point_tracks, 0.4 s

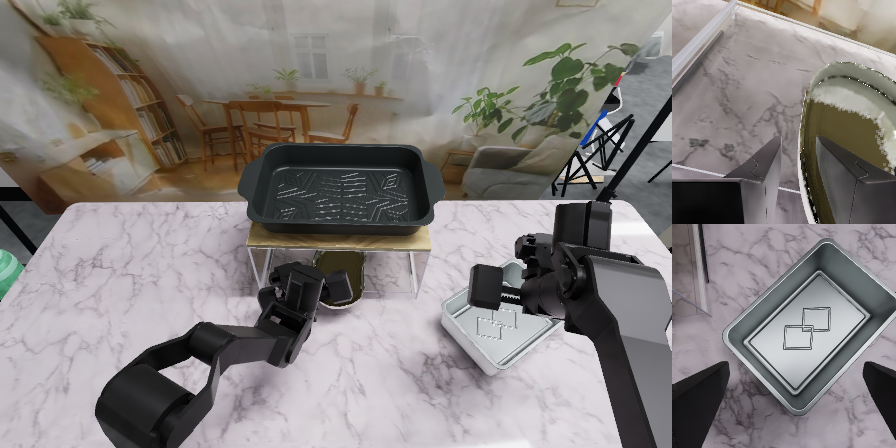R 295 120 582, 12 23 97, 97 16 -16, 84. L -58 121 802, 7 -31 95, 96 -24 -15, 22. Camera 721, -1 -68 -73
0: (554.3, 295.7, 0.467)
1: (486.1, 292.9, 0.591)
2: (554.2, 305.3, 0.574)
10: (301.1, 307.9, 0.688)
11: (318.7, 276.8, 0.798)
12: (300.8, 281.0, 0.805)

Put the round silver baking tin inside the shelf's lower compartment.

0: (554.3, 295.8, 0.467)
1: (485.7, 292.9, 0.591)
2: (554.6, 305.5, 0.574)
10: (310.4, 329.3, 0.647)
11: (337.1, 295.0, 0.753)
12: (311.6, 294.8, 0.764)
